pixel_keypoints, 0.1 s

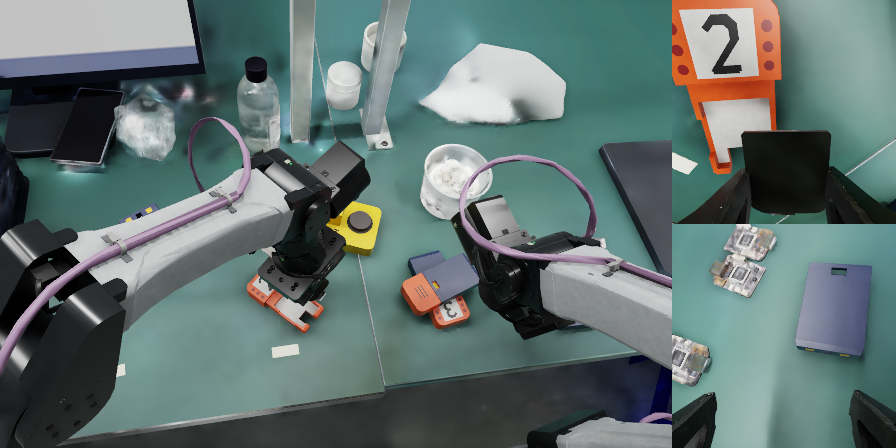R 285 90 714, 53 11 84, 31 90 -31, 68. L -37 81 706, 6 48 87, 61 -71 35, 37. Camera 707, 8 -51 -86

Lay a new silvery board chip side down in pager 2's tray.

R686604574712571545730663537 L462546519478586513456627510
